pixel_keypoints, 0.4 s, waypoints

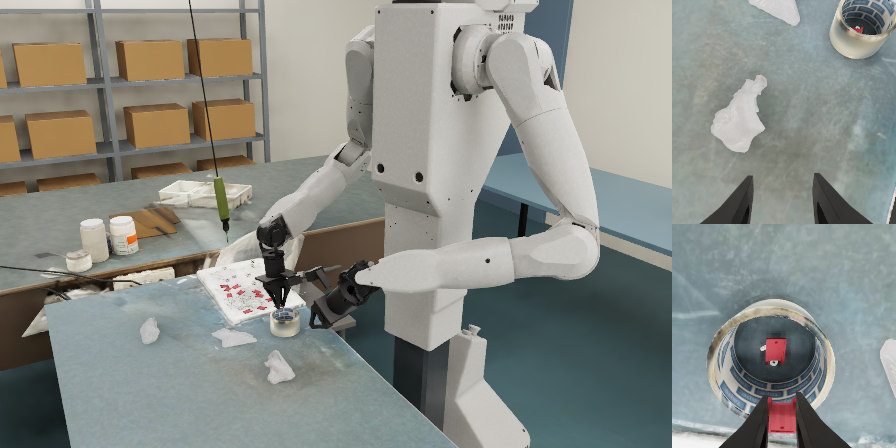R -162 231 1703, 11 97 23, -79 22 -57, 16. L -45 239 1452, -52 56 65, 64 -26 73, 34. Base. Head -55 55. Camera 882, 0 -94 -34

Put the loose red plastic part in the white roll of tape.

R443561498450619494445622499 L507610500490637502474652498 B500500500
